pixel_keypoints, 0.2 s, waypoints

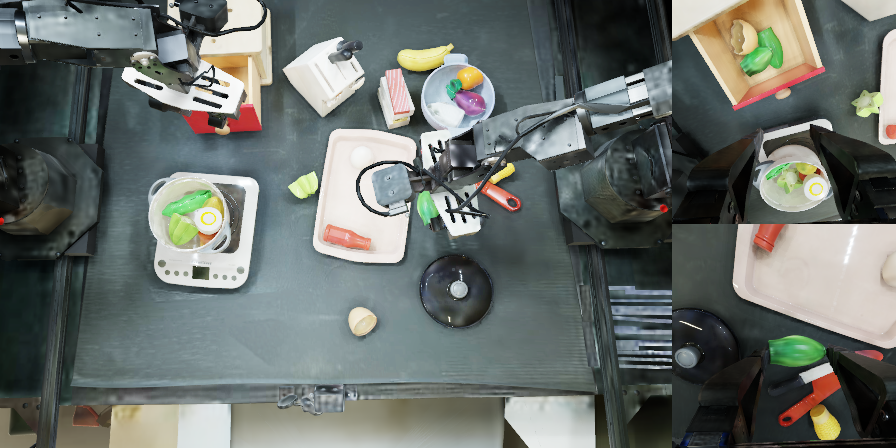R 145 -30 770, -17 29 94, -22 -94 25, 55. L -190 -157 715, 4 11 99, 95 30 -8, 46. Camera 806, -1 -22 -97

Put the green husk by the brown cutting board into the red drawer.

R606390416578477427571410430 L330371475382428476348392480
